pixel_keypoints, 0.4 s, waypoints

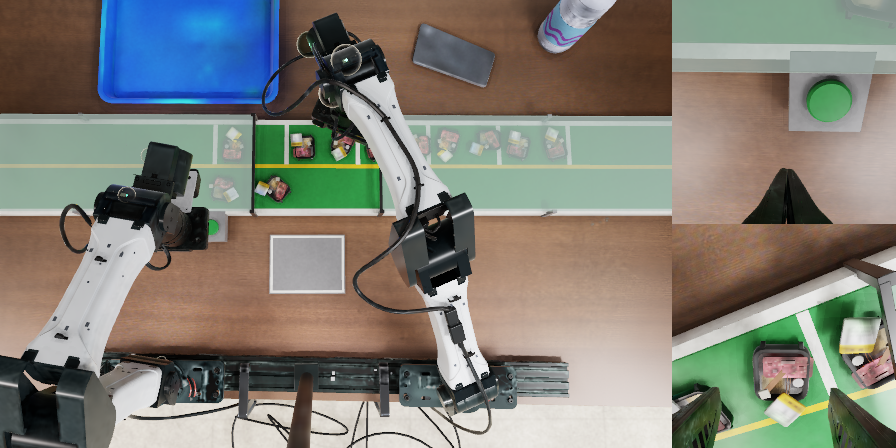R 16 -169 941, -3 13 99, 92 40 -3, 51. L -248 18 906, -2 14 99, 100 1 2, 0. Camera 998, 2 -12 -99

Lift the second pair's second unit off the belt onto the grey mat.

R511322516492347514525369513 L332501501359516501347516501
